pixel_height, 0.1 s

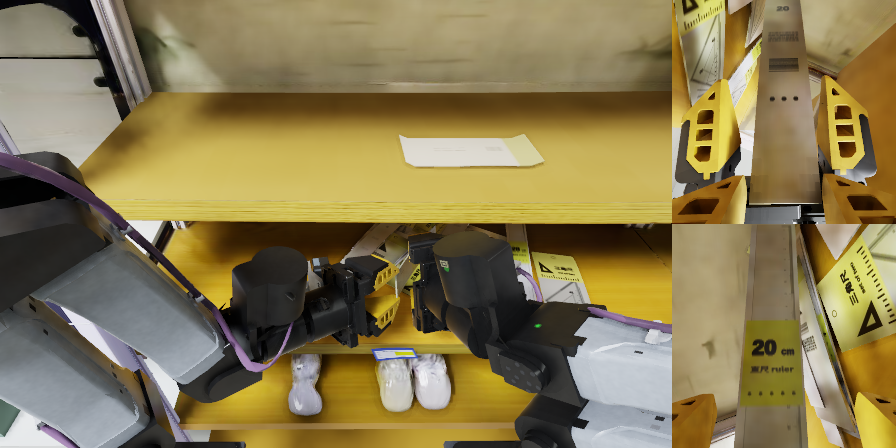R 117 432 397, -21 43 88, 9 90 -42, 67. L 68 406 346, 84 16 52, -8 -91 40, 34. Camera 526, -1 65 76, 100 1 0

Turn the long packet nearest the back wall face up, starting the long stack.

R416263099504505502501 L390285121500500500493
